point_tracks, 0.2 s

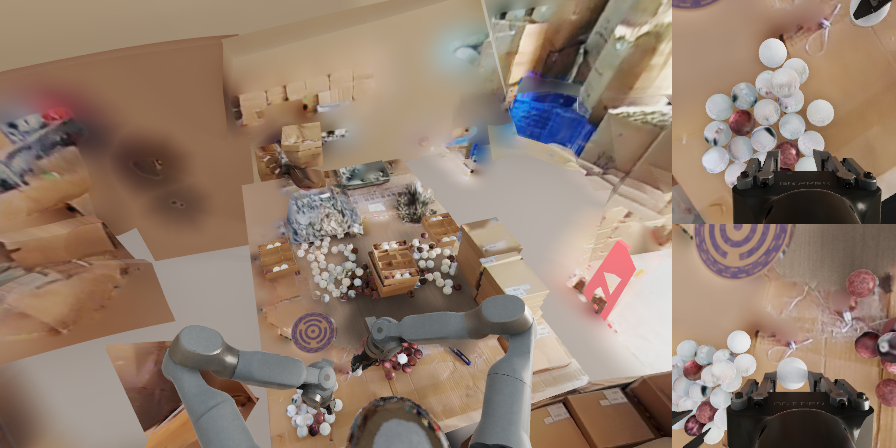R 80 543 1186, -26 70 67, 93 -1 37, 36. L -44 649 1109, 3 70 71, 95 21 -24, 41. Camera 1310, -2 -71 -71
0: (367.8, 356.3, 1.106)
1: (350.5, 371.1, 1.176)
2: (364.2, 368.4, 1.197)
10: (321.2, 399.9, 1.024)
11: (331.5, 413.6, 1.102)
12: (315.1, 407.6, 1.116)

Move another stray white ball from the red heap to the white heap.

0: (366.6, 359.2, 1.101)
1: (350.2, 373.8, 1.172)
2: (361.1, 371.6, 1.189)
10: (320.3, 401.0, 1.022)
11: (330.4, 414.9, 1.099)
12: (314.1, 408.3, 1.115)
